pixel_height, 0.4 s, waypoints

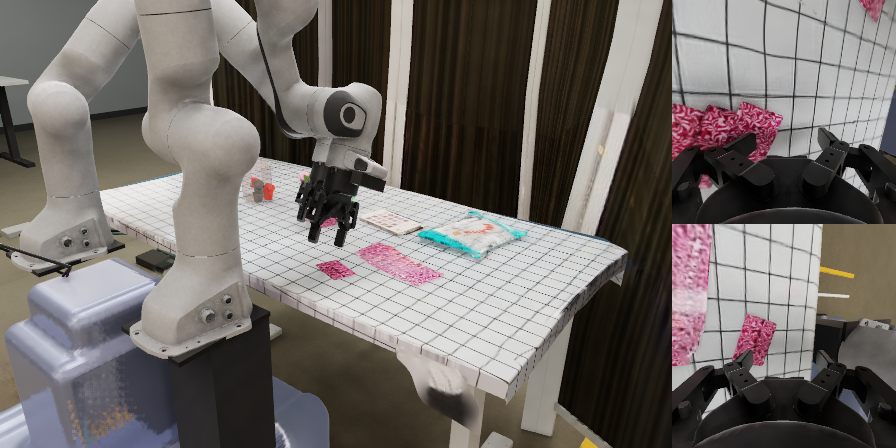R -21 449 1039, -25 91 -32, -58 -41 -71, 85. L -65 510 1311, -27 91 -32, -57 -42 -70, 85. Camera 524, 0 37 93, 100 0 0

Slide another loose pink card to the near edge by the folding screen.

R326242075500500500500 L288222015500500499500
